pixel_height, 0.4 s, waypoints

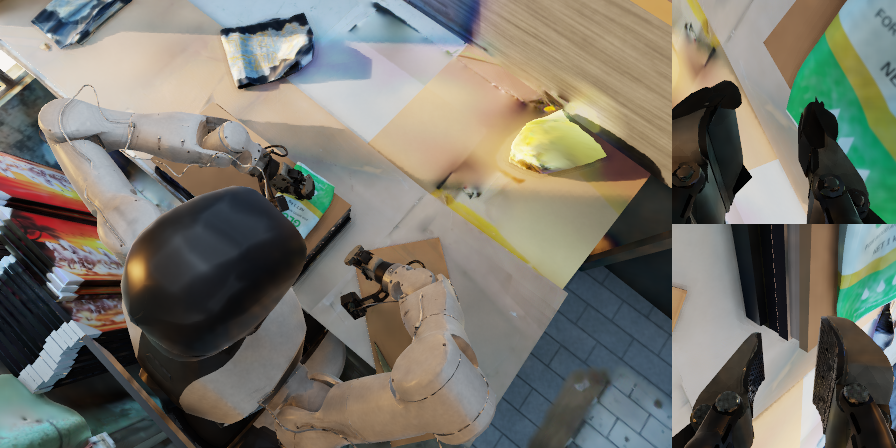R 45 1012 194, -59 68 43, -50 -73 47, 27. L -78 993 366, 71 66 -25, -69 71 -10, 27. Camera 1198, 0 96 27, 100 0 0

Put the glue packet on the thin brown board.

R329221177513486508499 L272182192519537480499
